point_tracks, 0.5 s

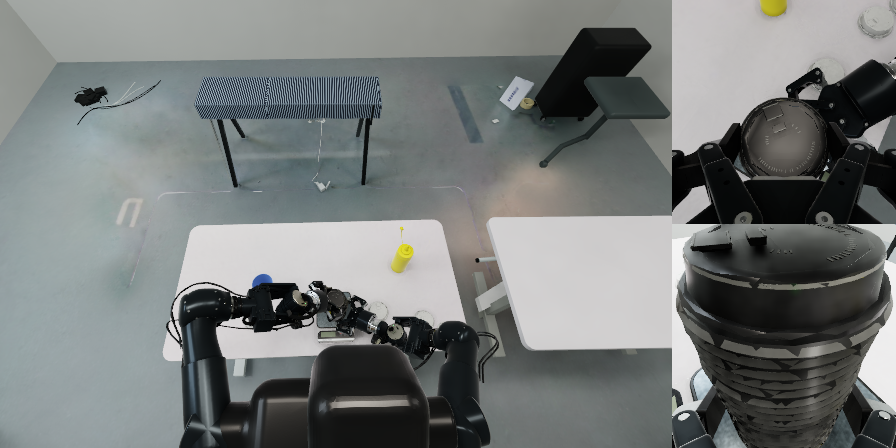R 3 333 1177, -79 -16 59, 48 -76 43, 84. L -1 265 1067, 48 14 86, 52 75 -41, 76. Camera 1252, 1 -49 -87
0: (362.6, 320.0, 1.105)
1: (330.3, 321.1, 1.154)
2: (343.1, 297.7, 1.199)
10: (317.8, 301.5, 0.963)
11: (343.1, 310.5, 1.047)
12: (328.9, 287.4, 1.086)

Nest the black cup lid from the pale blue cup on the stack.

0: (362.6, 320.1, 1.105)
1: (330.6, 320.5, 1.155)
2: (342.7, 298.3, 1.198)
10: (320.0, 303.6, 0.977)
11: (344.4, 311.8, 1.061)
12: (331.3, 290.3, 1.099)
